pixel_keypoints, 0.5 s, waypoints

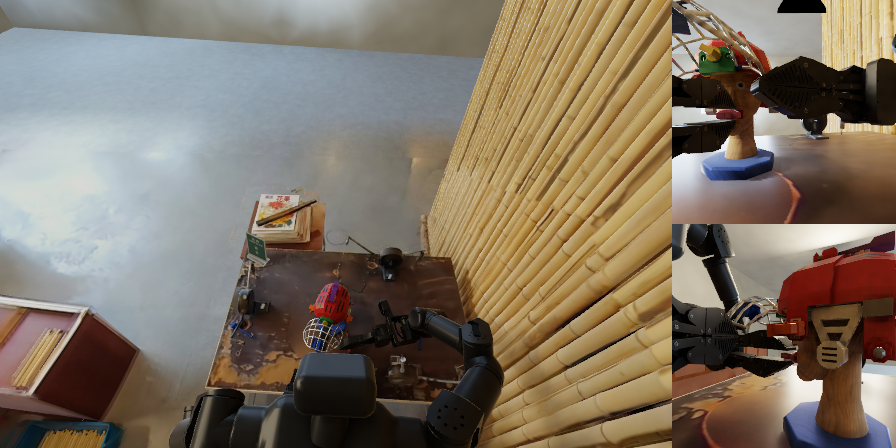R 21 430 1144, -97 16 -18, -3 66 75, 0. L -31 396 1205, 28 -72 64, -3 66 75, 15. Camera 1261, 2 -66 -75

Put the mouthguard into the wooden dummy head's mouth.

R538669500 L480712489490668493490660486
